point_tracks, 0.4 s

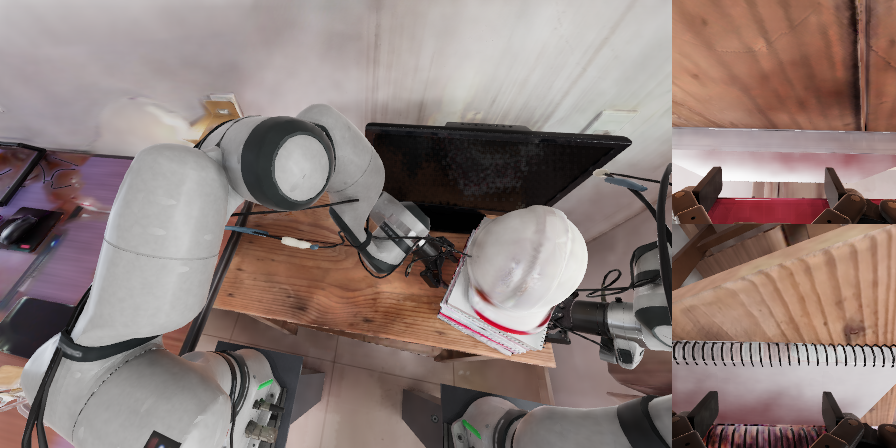R 523 234 709, -46 13 88, -52 76 -39, 89. L 356 156 777, 73 62 29, 50 -77 39, 89. Camera 829, -8 -49 -86
0: (580.4, 316.2, 0.603)
1: (528.5, 291.2, 0.730)
2: (519.5, 326.3, 0.687)
10: (428.3, 252.0, 0.742)
11: (458.4, 260.4, 0.798)
12: (446.9, 290.9, 0.755)

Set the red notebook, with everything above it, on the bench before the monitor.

0: (546.5, 300.8, 0.619)
1: (499.3, 279.0, 0.743)
2: (491.1, 313.9, 0.699)
10: (410.3, 249.7, 0.735)
11: (442.7, 256.7, 0.790)
12: (432.0, 288.1, 0.746)
